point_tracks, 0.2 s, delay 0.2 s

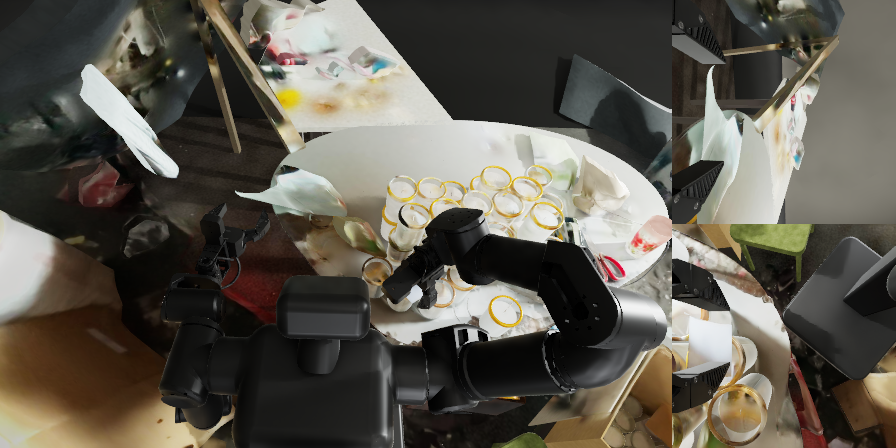R 192 176 1026, -1 54 84, -62 -66 42, 64. L -252 -52 1145, 17 -66 73, 98 15 -9, 108. Camera 1103, 1 -53 -85
0: (420.4, 272.9, 0.924)
1: (423.6, 305.9, 1.008)
2: (400.4, 281.6, 1.043)
10: (231.8, 234.5, 1.057)
11: (268.8, 208.9, 1.140)
12: (225.1, 202.3, 1.151)

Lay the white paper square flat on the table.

0: (420.1, 268.8, 0.931)
1: (425.3, 305.7, 1.010)
2: (398.4, 274.2, 1.056)
